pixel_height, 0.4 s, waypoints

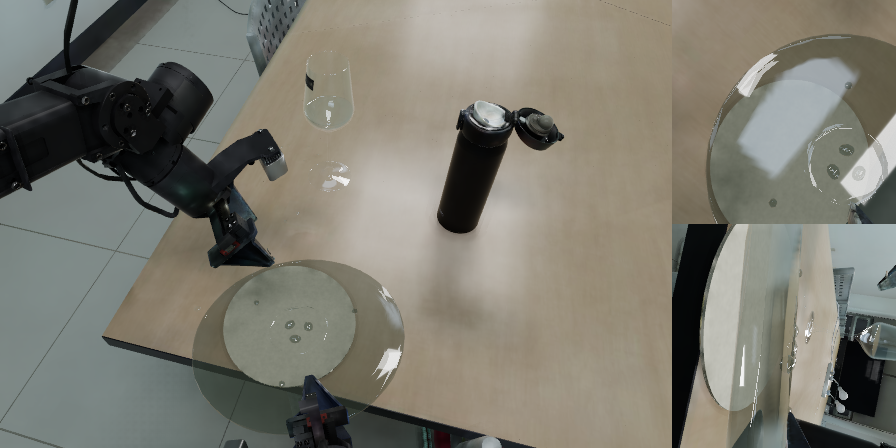R -27 533 184, -20 31 93, -9 -95 30, 9. L -99 466 349, 56 83 0, 36 -24 -90, 87. Camera 593, 0 78 62, 100 0 0

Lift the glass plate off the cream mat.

R310377095502501502491 L258229136504501496499
